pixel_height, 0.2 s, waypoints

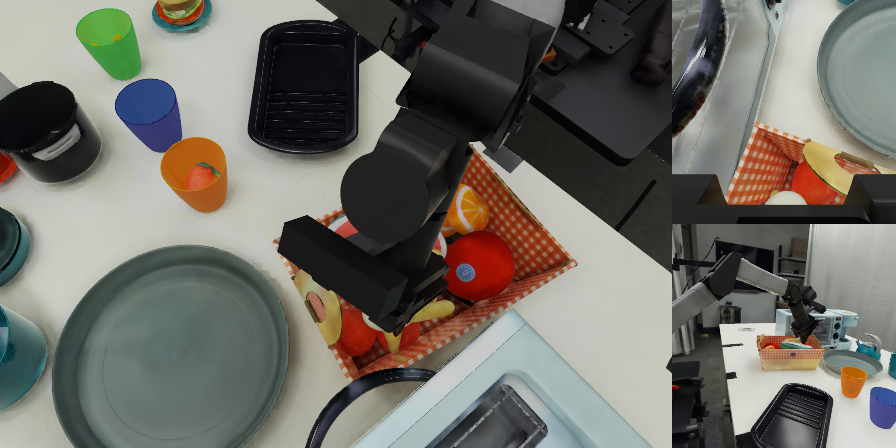R 57 463 135, -25 79 -56, -76 20 62, 30. Camera 556, 1 89 46, 100 -1 0

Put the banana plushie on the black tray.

R391307118500501500492
